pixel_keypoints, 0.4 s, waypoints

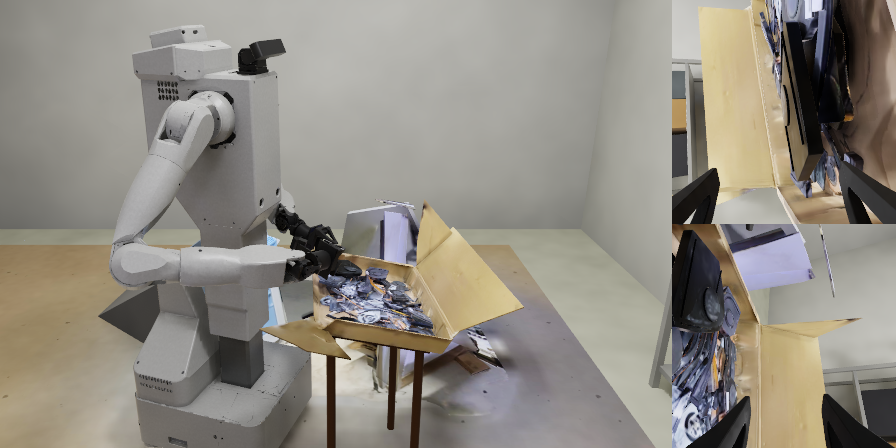R 12 95 1835, 56 -11 82, 31 -89 -33, 44. L -18 94 2044, 75 50 -43, -33 85 42, 74. Camera 914, 0 -94 -34

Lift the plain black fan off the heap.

R481556500501562501507531499 L472520499493566500503528498
